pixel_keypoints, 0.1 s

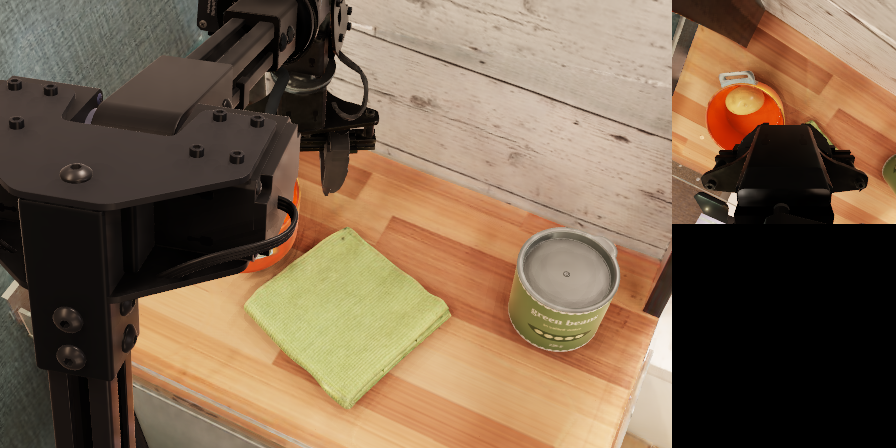R -25 -36 673, -4 59 81, 100 -3 7, 29. Camera 595, 0 -58 -81

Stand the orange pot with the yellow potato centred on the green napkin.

R464233505422423506500421506
